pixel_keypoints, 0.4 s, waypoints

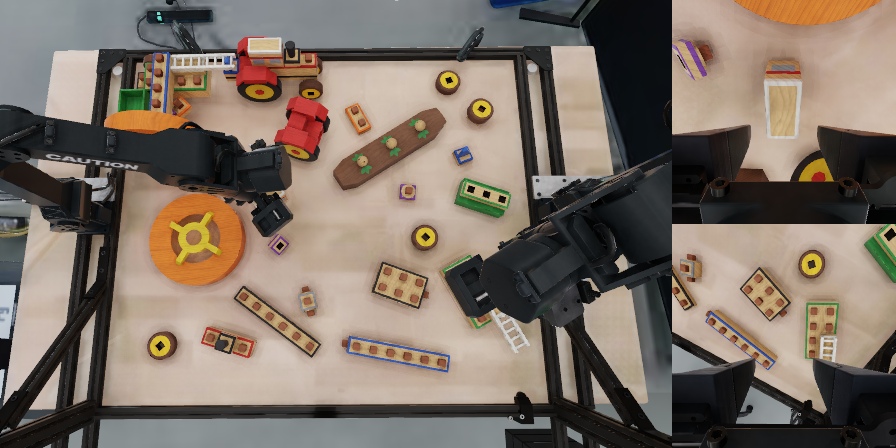R 212 65 550, -15 29 94, 87 -40 27, 51. L -136 -62 755, 21 4 98, -59 -79 16, 54. Camera 805, 0 -20 -98

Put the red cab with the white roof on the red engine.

R707540500630587498672552501 L414445579429434567451479567
